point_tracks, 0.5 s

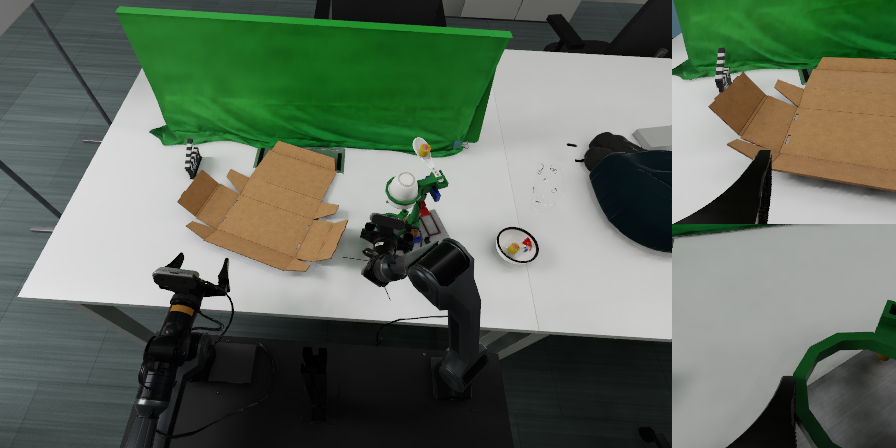R 156 8 1044, 25 -48 84, 96 26 -13, 81. L -312 88 852, 6 -71 70, 99 13 4, 100. Camera 934, 2 -52 -85
0: (384.6, 249.1, 0.943)
1: (373.0, 222.1, 1.051)
2: (407.5, 231.2, 1.037)
10: (185.2, 305.8, 0.768)
11: (228.9, 264.6, 0.855)
12: (177.7, 258.4, 0.850)

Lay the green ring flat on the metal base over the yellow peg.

0: (386.5, 252.0, 0.945)
1: (376.1, 225.3, 1.052)
2: (406.6, 233.5, 1.042)
10: (185.2, 305.7, 0.768)
11: (228.9, 264.6, 0.854)
12: (177.7, 258.3, 0.850)
